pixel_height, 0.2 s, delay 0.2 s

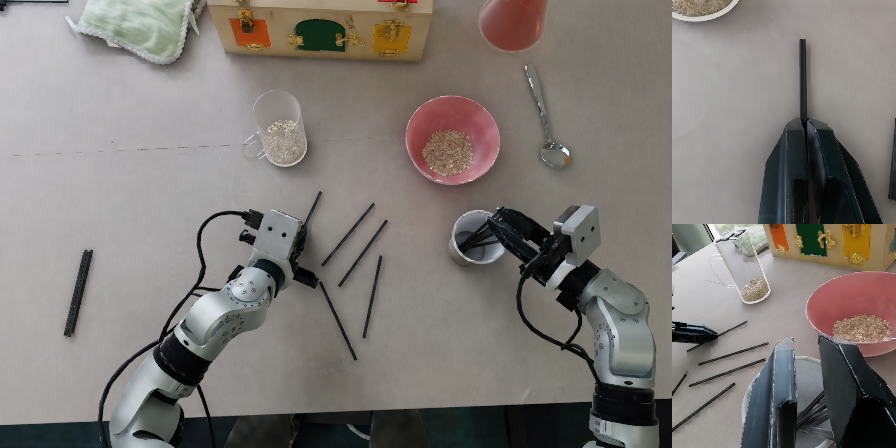R 197 727 179, -70 23 68, 72 30 63, 12. L -60 850 192, 36 62 70, 91 -7 -40, 3. Camera 860, -1 97 23, 100 1 0

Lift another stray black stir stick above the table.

R495215155486492512515 L301236027501505492497
